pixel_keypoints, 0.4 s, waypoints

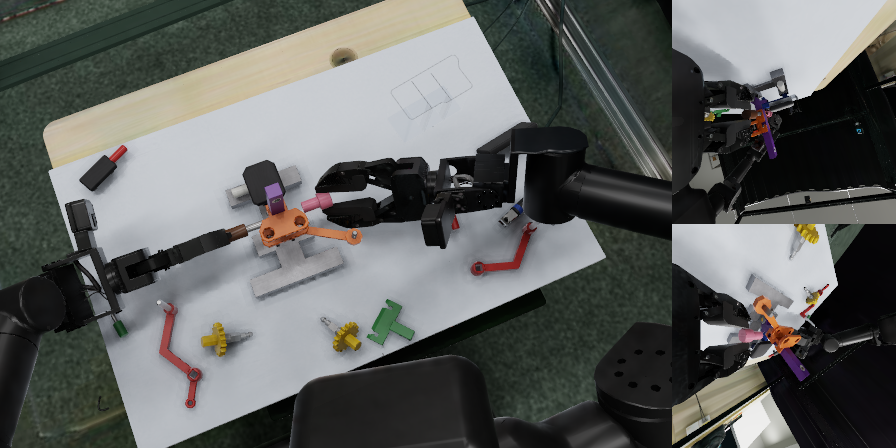R -15 -39 1022, -94 10 31, -25 -83 -50, 27. L -171 20 998, 92 -35 14, 15 -2 -99, 20. Camera 1046, 1 -28 -96

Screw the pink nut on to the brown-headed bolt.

R565449500493470493490454507 L320559503395516512395516493
